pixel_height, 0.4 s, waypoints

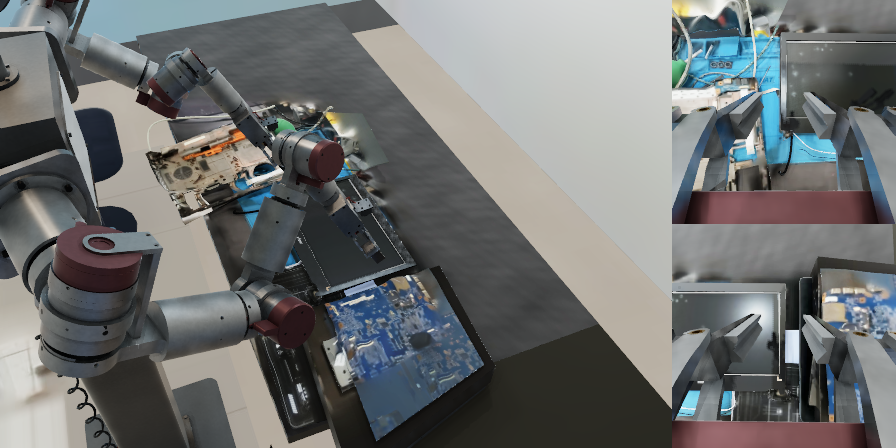R 74 933 874, 44 88 18, 38 0 -92, 49. L -125 934 1153, 45 87 18, 38 -1 -92, 49. Camera 1054, 0 70 71, 100 0 0

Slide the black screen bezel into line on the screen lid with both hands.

done
